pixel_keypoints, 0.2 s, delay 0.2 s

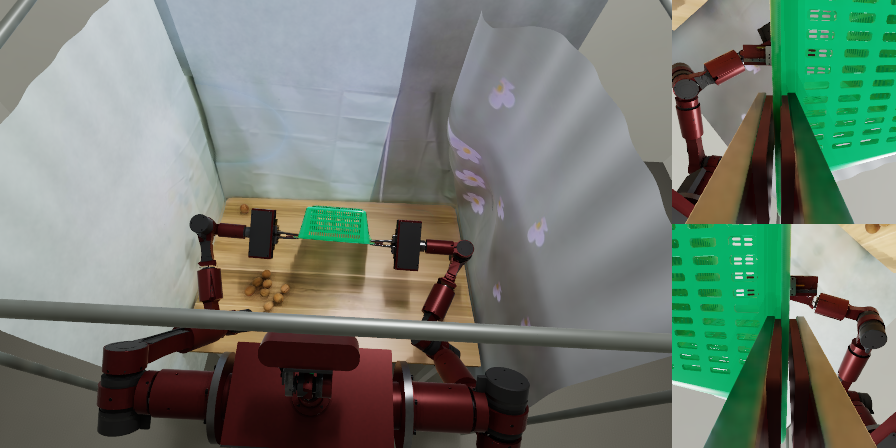R 123 60 1281, -99 -7 8, -6 100 6, 3. L -132 40 1290, 100 8 -3, 8 -100 -5, 3. Camera 1393, 2 -51 -86

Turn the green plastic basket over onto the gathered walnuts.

R574536509538530506537536508 L424525502460525503460530505
